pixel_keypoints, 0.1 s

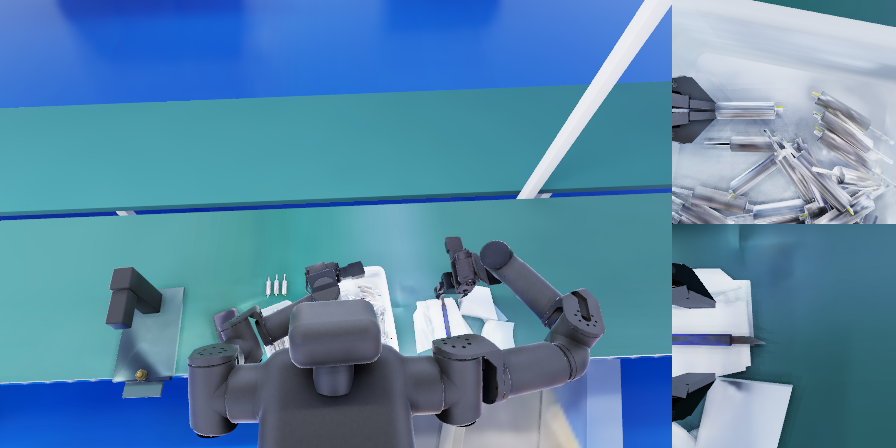R 363 228 1256, 1 52 85, 100 -4 1, 58. L -24 246 1333, 8 50 87, 29 82 -49, 3. Camera 1290, -2 -52 -85

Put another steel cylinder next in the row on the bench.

R621583500599606500625605500 L489584465492601475491596471
